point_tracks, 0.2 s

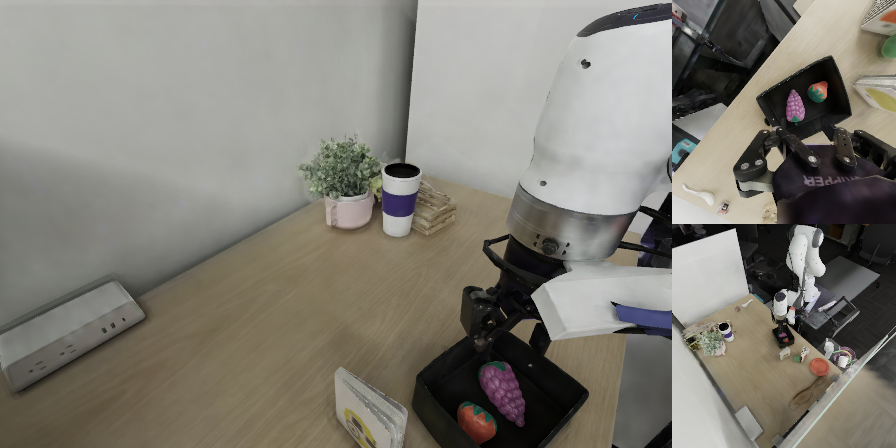R 213 153 396, 3 84 54, -100 6 -4, 66. Camera 458, -3 -84 -54
0: (539.9, 274.1, 0.332)
1: (543.9, 346.0, 0.398)
2: (475.4, 351.2, 0.395)

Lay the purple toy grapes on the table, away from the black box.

0: (537.6, 282.8, 0.338)
1: (542.4, 352.4, 0.404)
2: (474.4, 357.1, 0.402)
